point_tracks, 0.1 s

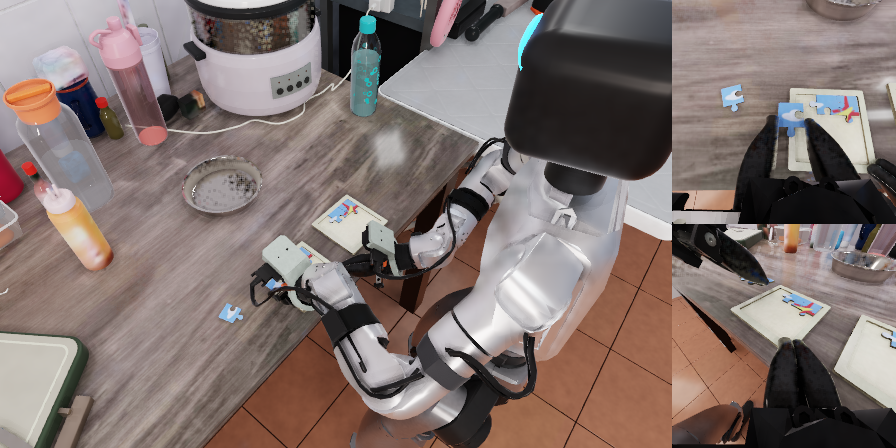R 14 83 873, -93 21 30, 3 -78 63, 0. L -94 108 822, -52 11 85, 65 -59 48, 28. Camera 741, 0 -63 -78
0: (406.5, 256.3, 0.838)
1: (343.4, 273.1, 0.867)
2: (343.6, 264.1, 0.880)
10: (315.5, 285.9, 0.720)
11: (291.8, 276.9, 0.833)
12: (272.4, 294.8, 0.810)

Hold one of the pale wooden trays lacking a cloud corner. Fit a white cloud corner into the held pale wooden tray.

0: (406.8, 256.2, 0.838)
1: (344.4, 274.3, 0.869)
2: (344.4, 265.3, 0.881)
10: (314.8, 271.5, 0.743)
11: (292.9, 268.7, 0.856)
12: (276.7, 283.2, 0.836)
